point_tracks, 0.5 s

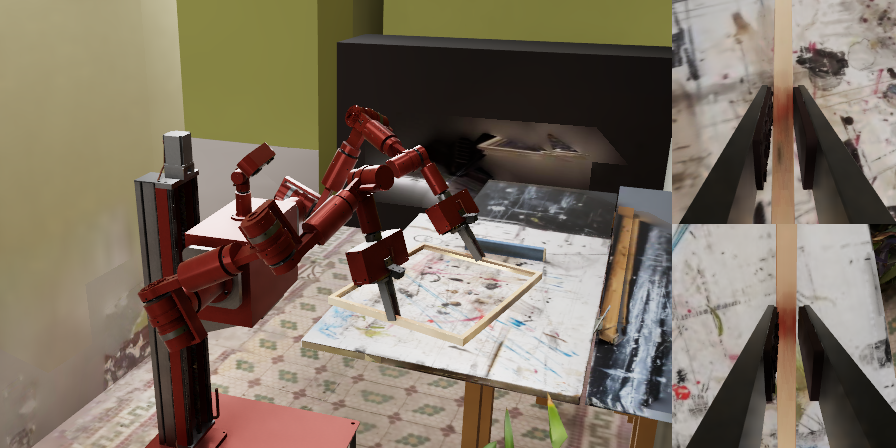R 125 195 1637, 25 96 15, -58 28 -76, 11. L 371 81 1953, 49 87 -7, -59 28 -76, 11. Base. Head 5 45. Camera 804, 0 -94 -34
0: (379.8, 261.4, 1.619)
1: (396.9, 310.9, 1.649)
2: (389.4, 316.2, 1.625)
10: (455.3, 215.1, 1.962)
11: (475.8, 256.8, 1.942)
12: (481.2, 253.1, 1.965)
base: (0.000, 0.000, 0.000)
head: (0.081, 0.781)

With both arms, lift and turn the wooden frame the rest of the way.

0: (390.7, 264.4, 1.603)
1: (406.8, 314.3, 1.634)
2: (403.2, 318.0, 1.617)
10: (444.5, 214.0, 1.970)
11: (467.8, 253.8, 1.961)
12: (470.3, 251.2, 1.978)
head: (0.080, 0.779)
